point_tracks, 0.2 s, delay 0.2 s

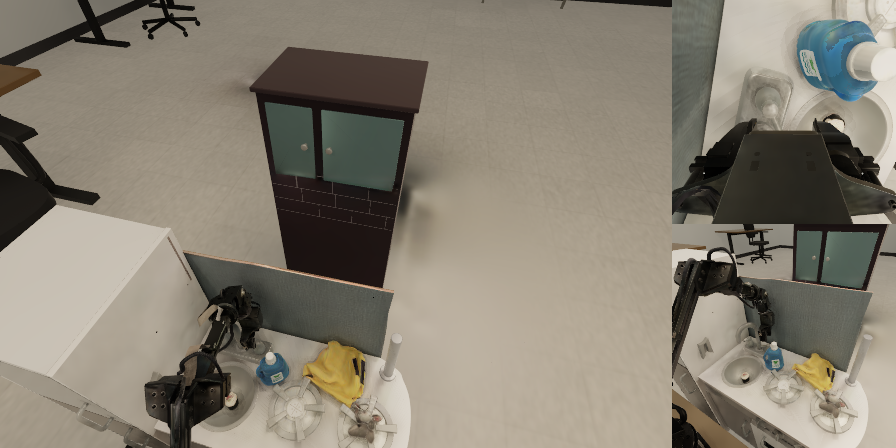R -203 273 830, 8 78 63, 1 63 -78, 39. Camera 902, 0 -68 -73
0: (239.7, 305.4, 0.755)
1: (254.5, 326.0, 0.854)
2: (250.1, 347.6, 0.807)

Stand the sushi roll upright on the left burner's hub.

0: (227.2, 324.6, 0.702)
1: (246.0, 338.7, 0.807)
2: (233.9, 363.3, 0.766)
